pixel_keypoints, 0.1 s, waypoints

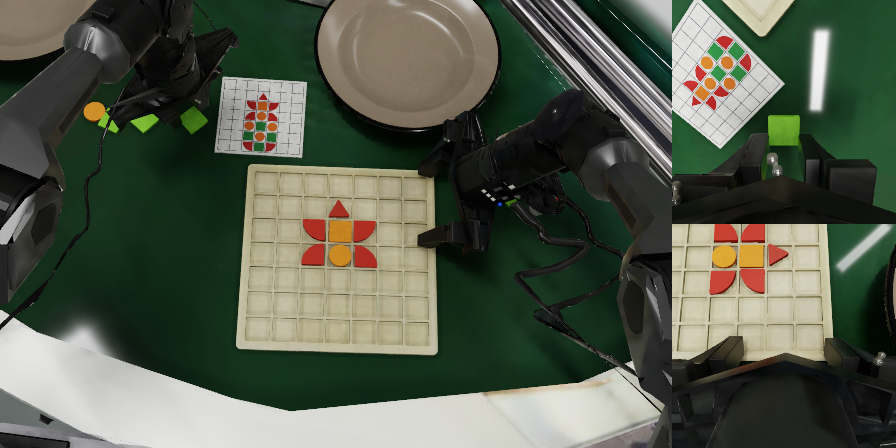R 109 -24 923, -56 29 78, 3 -93 37, 76. L -175 -133 921, -3 30 95, -74 63 -22, 24. Camera 865, 5 -36 -93

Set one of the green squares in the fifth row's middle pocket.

R664430514594541511592435513 L334254500339340502364322498
